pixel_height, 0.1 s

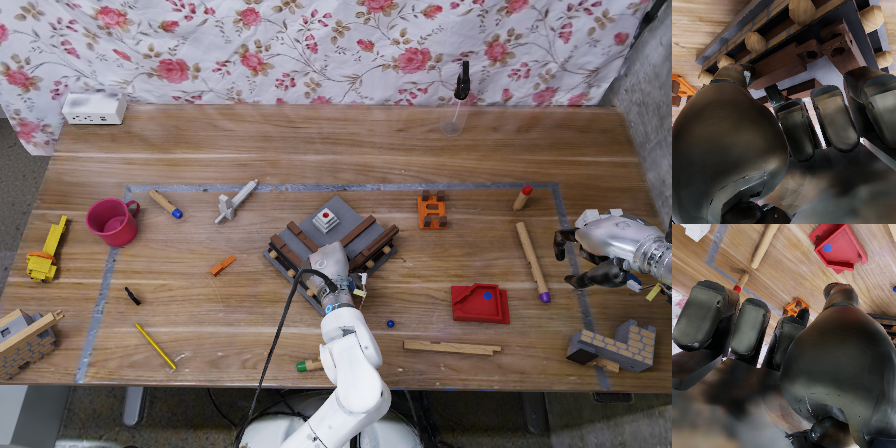R 378 770 349, -26 97 -2, 9 0 -100, 28, tips 1 -152 239, 2 -189 239, 9 -150 145, 31 -152 139, 49 -153 126. L 34 966 444, 35 87 35, -70 -1 72, 13, tips -29 160 222, -30 184 221, -17 159 128, 3 163 122, 21 171 111. Camera 1041, 0 87 49, 100 0 0

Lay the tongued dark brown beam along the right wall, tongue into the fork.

R566268271500500500502t500500500i500500500m500500500 L352264078501500500487t500500500i500500500
